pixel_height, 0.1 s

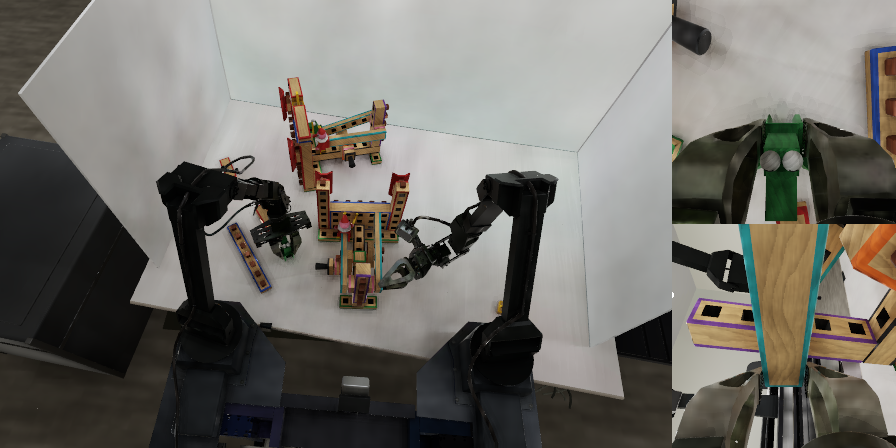R 113 868 339, -88 5 -47, -1 99 13, 31. L -120 954 462, 10 96 -24, -92 0 -40, 26. Camera 996, 1 87 50, 100 -1 0

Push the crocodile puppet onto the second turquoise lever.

R382285129500500500469 L286251059499499501474
